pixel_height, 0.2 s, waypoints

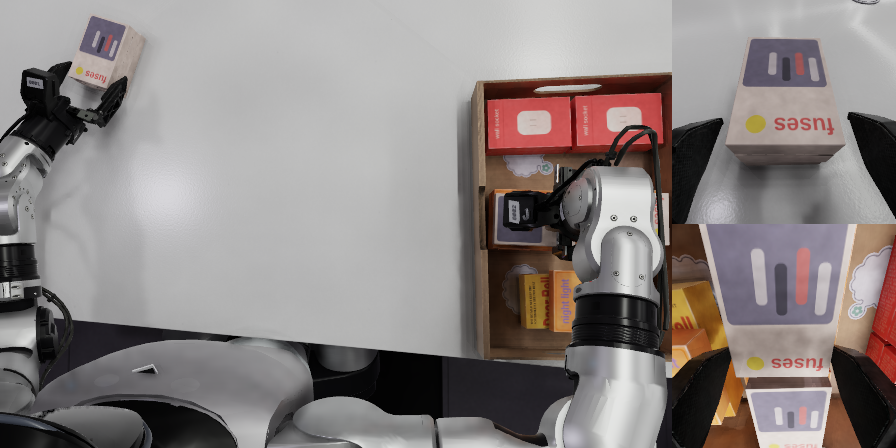R 163 672 49, 0 100 -2, 6 2 100, 57. L -408 697 246, 29 47 83, 95 -3 -32, 77. Camera 740, -13 99 7, 99 13 0

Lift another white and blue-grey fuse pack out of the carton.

R563220078500500500482 L089072056500500500501
